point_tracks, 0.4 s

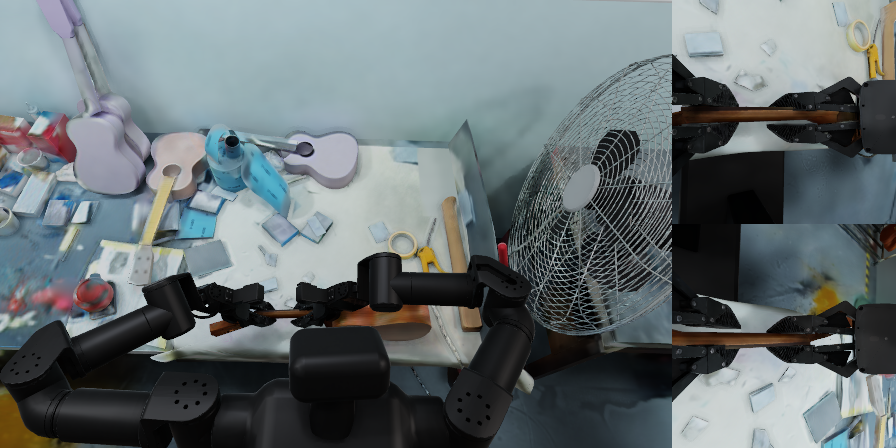R -112 257 1166, -66 39 65, -5 -87 48, 20. L -183 260 1164, 56 37 74, 4 88 -47, 19. Camera 1249, 1 -49 -87
0: (323.5, 303.9, 1.089)
1: (296.4, 322.3, 1.156)
2: (296.3, 308.5, 1.176)
10: (239.5, 307.1, 1.075)
11: (270.5, 323.4, 1.155)
12: (271.0, 309.7, 1.173)

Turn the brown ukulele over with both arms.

0: (323.4, 306.5, 1.087)
1: (296.5, 331.1, 1.150)
2: (296.3, 299.2, 1.186)
10: (239.3, 307.4, 1.077)
11: (270.4, 320.5, 1.161)
12: (270.6, 313.3, 1.171)
